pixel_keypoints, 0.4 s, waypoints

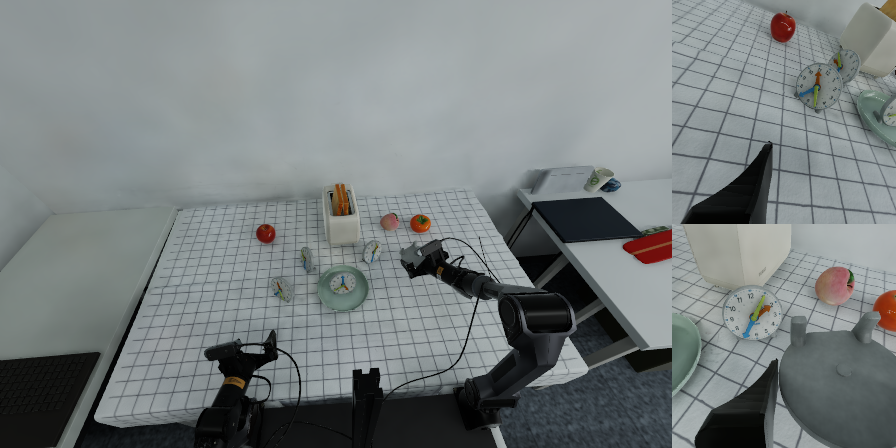R 273 113 927, -36 -21 91, 88 -41 26, 93. L -221 318 740, 7 -35 93, 94 -30 -18, 100. Camera 874, -2 -67 -74

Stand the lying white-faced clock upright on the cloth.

R614566425584549461612563432
